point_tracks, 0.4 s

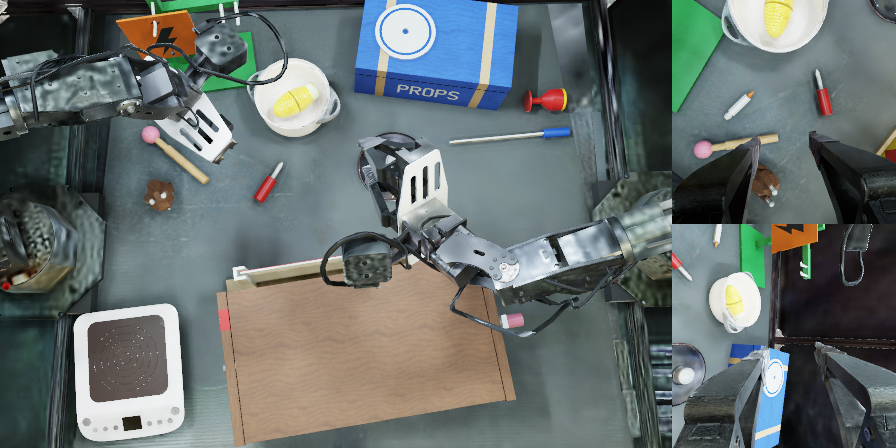R 38 -75 703, -58 -55 59, -11 -67 -73, 35. L -172 -132 836, 22 2 97, 71 68 -18, 38. Camera 949, -1 -21 -98
0: (440.9, 215.4, 0.632)
1: (370.6, 175.7, 0.723)
2: (367.4, 139.7, 0.683)
10: (166.4, 109.1, 0.719)
11: (224.4, 140.9, 0.831)
12: (195.6, 112.9, 0.841)

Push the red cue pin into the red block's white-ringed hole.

0: (458.6, 226.5, 0.637)
1: (391.5, 188.8, 0.734)
2: (380.8, 157.4, 0.694)
10: (201.2, 151.9, 0.756)
11: (249.9, 173.1, 0.870)
12: (218.3, 148.8, 0.878)
